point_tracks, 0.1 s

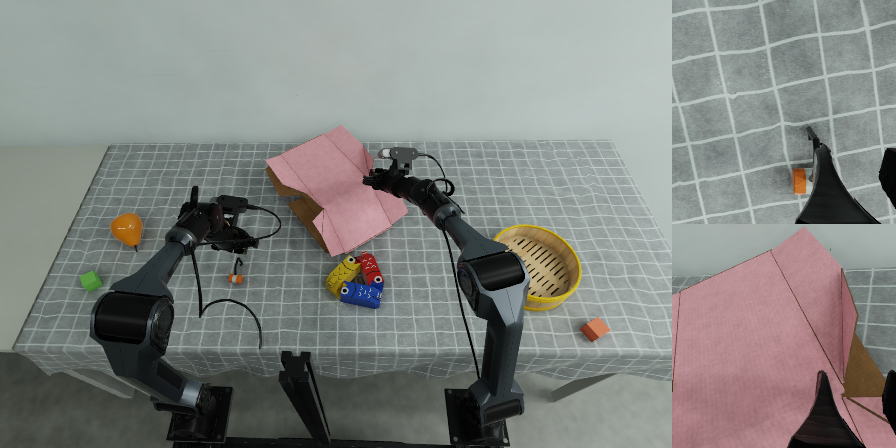R 111 -133 1042, -36 -35 87, 93 -3 37, 31. L -246 59 985, 8 37 93, 98 15 -15, 31. Camera 939, -2 -57 -82
0: (400.7, 185.4, 0.938)
1: (369.3, 173.4, 1.033)
2: (386.4, 173.7, 1.051)
10: (220.4, 230.8, 0.874)
11: (247.2, 249.3, 0.981)
12: (227.8, 246.1, 0.989)

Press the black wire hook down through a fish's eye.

0: (400.2, 182.8, 0.947)
1: (370.4, 169.8, 1.042)
2: (387.6, 170.6, 1.060)
10: (216.1, 234.0, 0.878)
11: (242.0, 254.2, 0.984)
12: (222.2, 251.3, 0.991)
